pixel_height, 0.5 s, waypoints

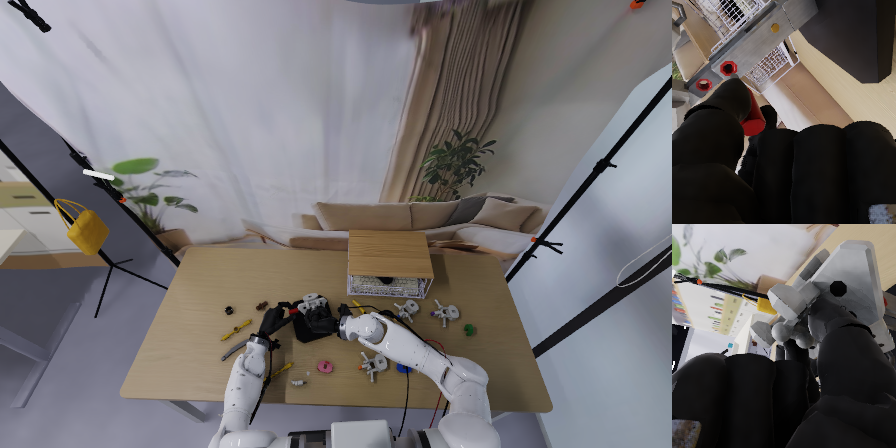R -70 1075 539, -30 49 82, 95 7 31, 16, tips 5 -132 205, 13 -150 194, -20 -127 106, -7 -125 94, 13 -116 90. L -159 1153 565, 95 -1 31, -31 1 95, 14, tips -11 141 204, 5 157 195, -19 130 105, -5 128 94, 12 123 87. Camera 1270, 1 74 67, 100 -1 0

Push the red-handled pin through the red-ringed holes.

R314312171499501499484t499500501i500499501 L292311117499500500488t499500500i500501501
